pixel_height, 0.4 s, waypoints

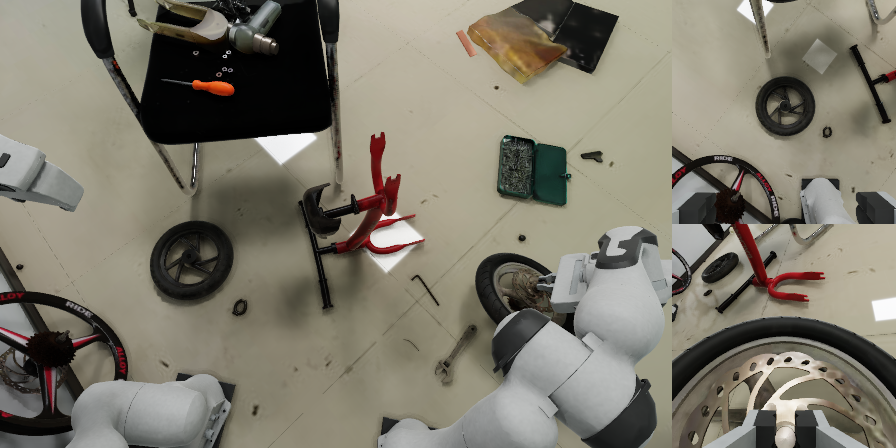R 560 969 224, -69 72 12, 55 40 74, 10. L -502 550 271, 0 100 0, 98 0 -19, 78. Camera 1166, 0 92 38, 100 0 0

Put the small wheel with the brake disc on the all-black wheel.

R544284260499504504490
